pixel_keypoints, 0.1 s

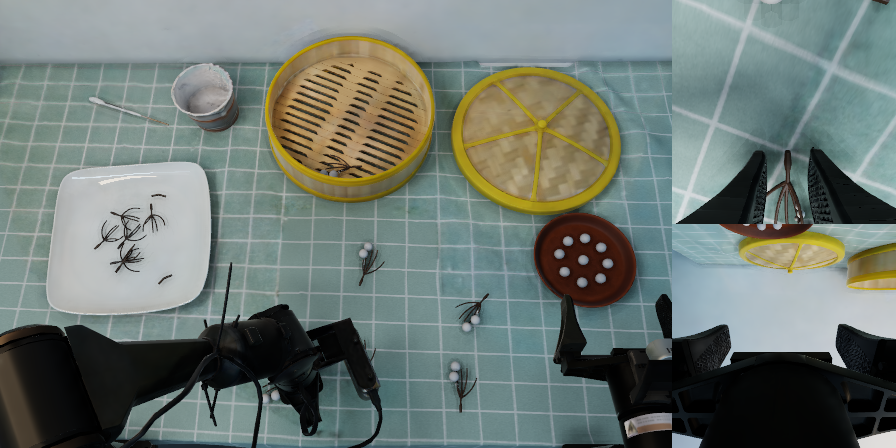R 317 95 695, 3 -79 61, -100 1 6, 99. L -50 206 826, 3 37 93, 38 86 -36, 21. Camera 855, -3 -38 -92

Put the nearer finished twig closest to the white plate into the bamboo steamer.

L455705506467746506459710504
